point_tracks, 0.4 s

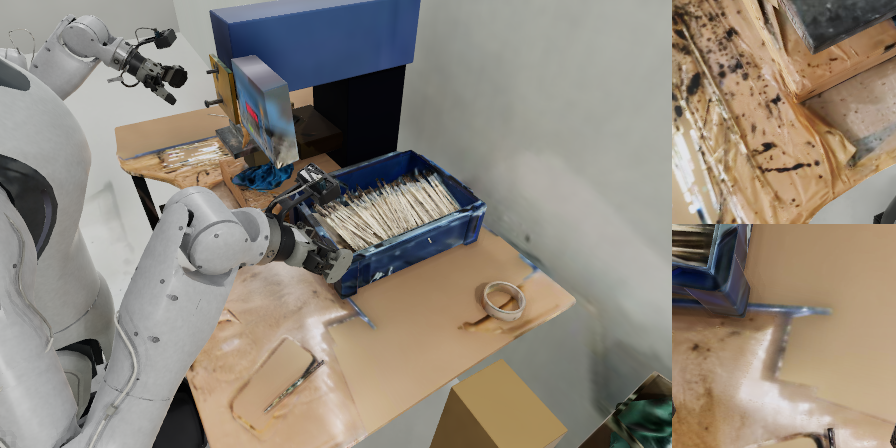R -11 44 712, 62 14 77, 61 53 -59, 93. L -414 -354 1129, 79 42 44, 8 65 -76, 121. Camera 751, 0 -75 -66
0: (278.1, 242.6, 0.620)
1: (310.2, 232.0, 0.745)
2: (350.5, 269.4, 0.679)
10: (138.1, 66.5, 1.076)
11: (177.0, 103.9, 1.075)
12: (187.6, 82.6, 1.182)

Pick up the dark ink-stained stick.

0: (268.3, 277.9, 0.613)
1: (296.9, 267.3, 0.742)
2: (338.2, 305.9, 0.677)
